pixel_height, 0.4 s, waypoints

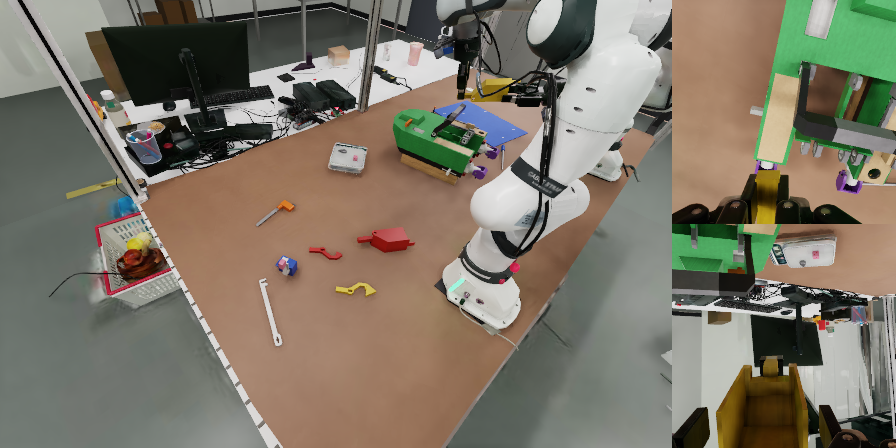R 580 379 962, -90 25 36, -37 0 -93, 78. L 464 410 1008, 24 97 -10, 37 0 93, 16. Camera 752, 5 74 67, 100 -7 0

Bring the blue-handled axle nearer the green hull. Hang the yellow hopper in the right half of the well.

R503093373501500500460 L462094342500500500484
